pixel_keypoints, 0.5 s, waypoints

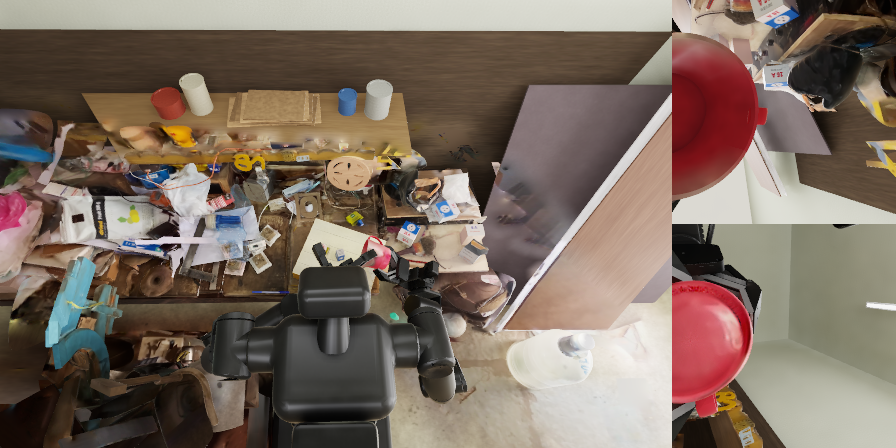R 140 115 1187, -78 -48 -40, 22 -81 54, 82. L 120 107 1174, 83 -45 34, 16 -39 -91, 94. Camera 1321, 2 -49 -87

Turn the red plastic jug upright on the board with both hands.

R561576520539576499545528510 L507569487543541509528549495
